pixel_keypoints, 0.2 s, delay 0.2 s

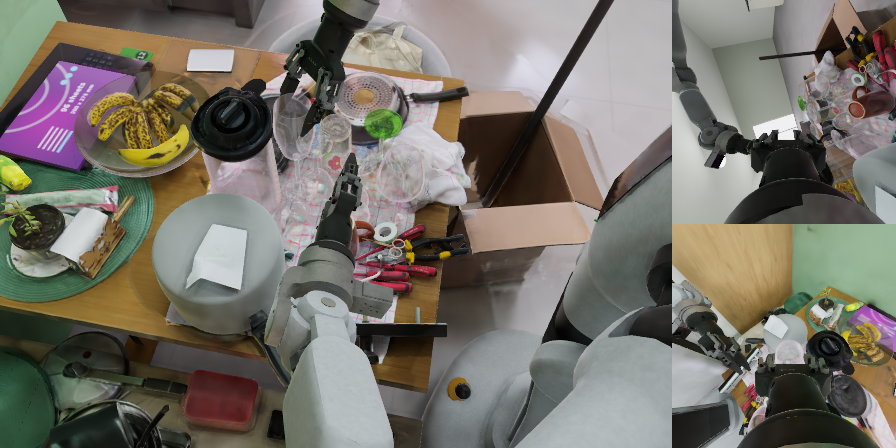R -68 -164 912, -45 73 51, -56 -68 48, 64. L 19 -88 889, 16 -74 65, -31 59 75, 36. Camera 1040, 0 -52 -85

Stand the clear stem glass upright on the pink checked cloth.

R483294544463405555442364542 L501501498518435499510391498
